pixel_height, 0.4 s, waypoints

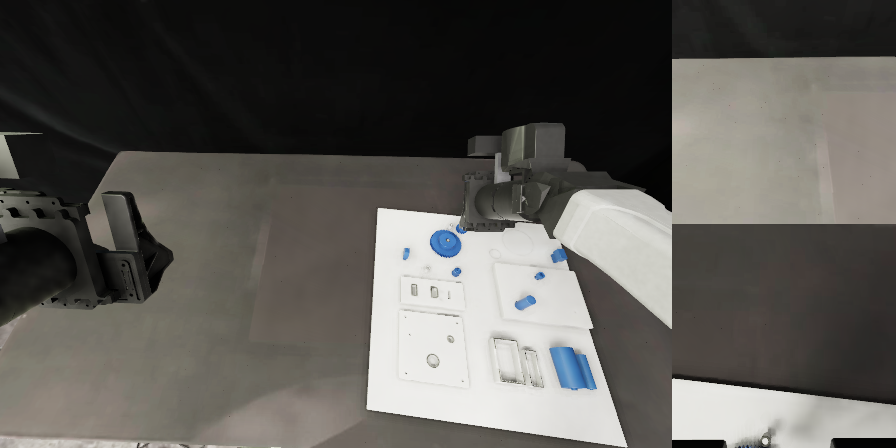R 255 472 287, 0 82 57, 100 0 -1, 12. L -233 297 135, 4 62 78, 100 -1 -4, 74. Camera 533, 0 85 52, 100 0 0

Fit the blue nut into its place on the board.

R459221059504498499488 L133259236500500500500
